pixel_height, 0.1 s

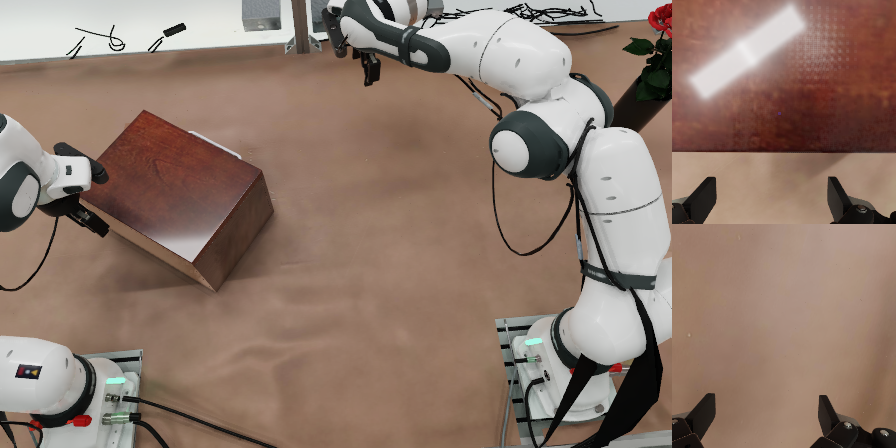R 58 914 854, -3 100 5, -31 -5 95, 88. L -550 917 426, 0 100 1, 86 1 -51, 88. Camera 1102, -1 91 42, 100 1 0

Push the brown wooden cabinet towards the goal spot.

R362072188500500500500 L100216181499500500500
